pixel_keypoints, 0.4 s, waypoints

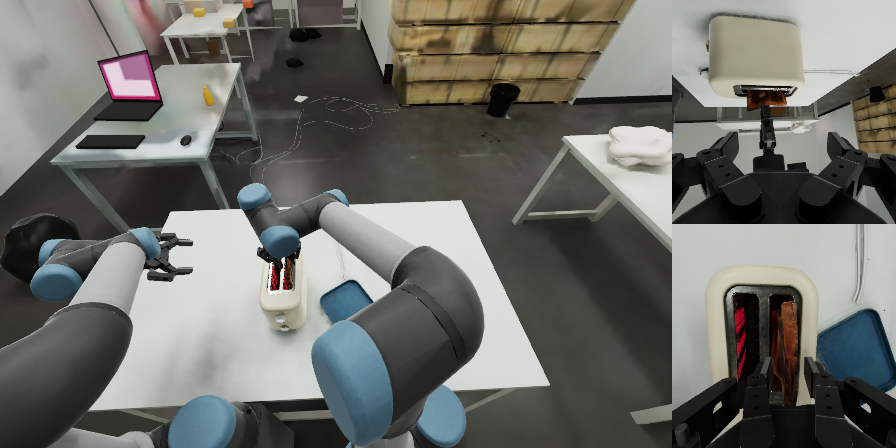R -157 121 891, 14 65 74, 99 -16 -4, 30. L -417 93 812, 86 7 51, -28 -77 58, 85. Camera 973, -1 -66 -75

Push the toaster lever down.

R425536420442563441450560438 L305548500356524503355574497
